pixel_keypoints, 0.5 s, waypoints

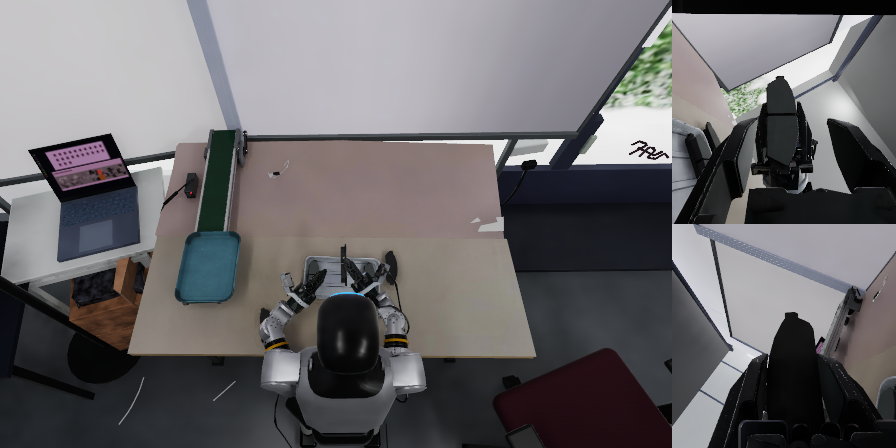R 28 103 1158, -58 -81 8, 4 7 100, 37. L -35 137 1148, 67 -74 4, 3 -3 -100, 56. Camera 1189, -1 -53 -85

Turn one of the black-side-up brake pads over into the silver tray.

R533603497508553497508551486 L459621500488575503488572496
